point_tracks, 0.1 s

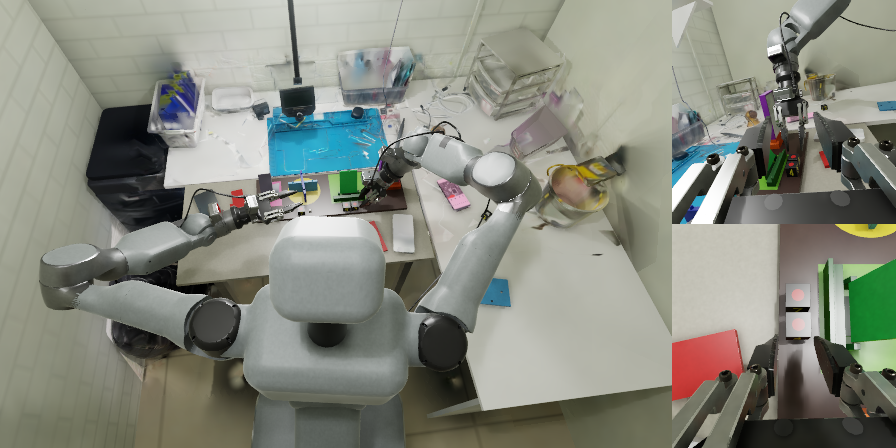R 85 -75 1301, -50 49 71, -13 -86 50, 35. L -115 -75 1133, 94 -31 12, 33 87 -36, 37. Camera 1140, 1 -50 -87
0: (381.9, 181.5, 1.215)
1: (362.5, 208.5, 1.287)
2: (359.8, 195.1, 1.314)
10: (257.3, 210.9, 1.118)
11: (299.7, 206.7, 1.123)
12: (294.0, 190.4, 1.143)

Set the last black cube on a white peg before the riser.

0: (395.1, 177.6, 1.193)
1: (377.6, 205.6, 1.271)
2: (373.9, 191.7, 1.297)
10: (257.4, 210.9, 1.118)
11: (299.7, 206.7, 1.122)
12: (294.0, 190.2, 1.143)
